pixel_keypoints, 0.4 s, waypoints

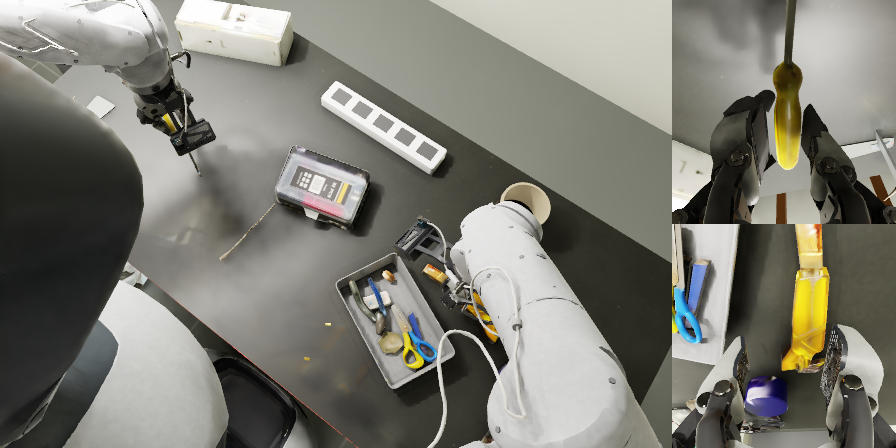R 209 115 900, 1 36 93, 69 -67 25, 56. L -296 -179 966, 0 36 93, -85 49 -19, 18. Camera 961, 0 -35 -94

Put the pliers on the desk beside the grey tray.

R541575517513617518555590512 L319297500335359502344351498
